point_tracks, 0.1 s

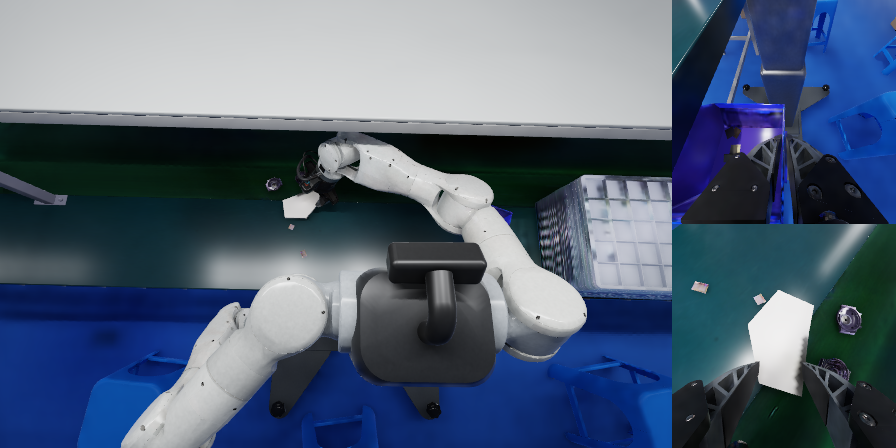R -69 -88 1050, -35 39 85, -57 -81 14, 49. L -104 304 1042, 58 23 78, -2 96 -27, 3. Camera 1030, 1 -26 -96
0: (326.4, 176.1, 0.948)
1: (320.2, 204.5, 1.046)
2: (307.9, 187.0, 1.055)
10: (274.3, 322.2, 0.948)
11: (302.1, 326.2, 1.039)
12: (302.5, 318.3, 1.045)

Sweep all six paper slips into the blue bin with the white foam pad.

0: (326.1, 176.8, 0.953)
1: (319.0, 203.6, 1.051)
2: (308.6, 188.9, 1.059)
10: (274.3, 322.1, 0.948)
11: (302.1, 325.5, 1.039)
12: (302.4, 318.8, 1.044)
